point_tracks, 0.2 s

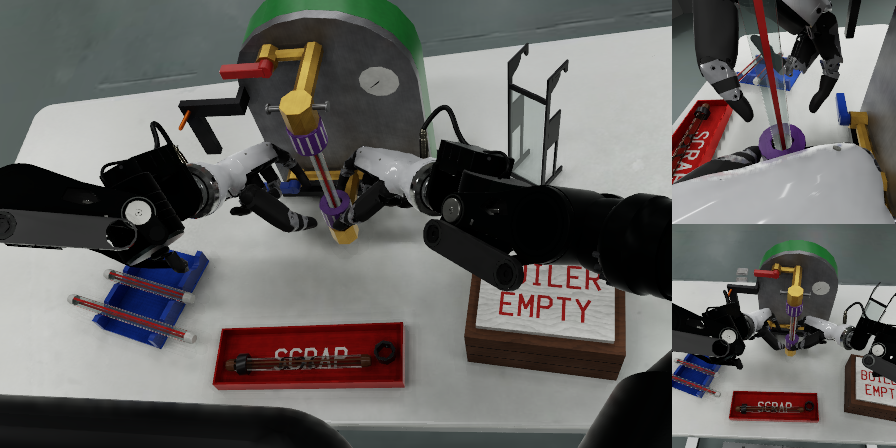R 2 -17 788, -78 39 49, 1 -77 64, 36, tips -42 122 189, -44 176 205, -49 122 152, -69 128 142, -89 134 133. L -34 -27 774, 83 26 49, -11 -78 62, 51, tips 37 87 198, 40 170 210, 44 111 154, 66 116 149, 87 119 142. Camera 714, -22 -54 -81
0: (421.1, 167.7, 0.729)
1: (337.0, 228.0, 0.770)
2: (337.6, 193.1, 0.806)
3: (-0.042, 0.122, 0.189)
4: (-0.044, 0.176, 0.205)
5: (-0.049, 0.122, 0.152)
6: (-0.069, 0.128, 0.142)
7: (-0.089, 0.134, 0.133)
10: (214.5, 170.6, 0.716)
11: (305.2, 179.3, 0.796)
12: (310.3, 224.7, 0.752)
13: (0.037, 0.087, 0.198)
14: (0.040, 0.170, 0.210)
15: (0.044, 0.111, 0.154)
16: (0.066, 0.116, 0.149)
17: (0.087, 0.119, 0.142)

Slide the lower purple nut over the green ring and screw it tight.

0: (422.3, 164.7, 0.735)
1: (339.9, 223.6, 0.777)
2: (338.7, 198.4, 0.804)
5: (-0.049, 0.122, 0.151)
10: (214.6, 170.7, 0.715)
11: (305.0, 177.1, 0.798)
12: (310.6, 227.1, 0.750)
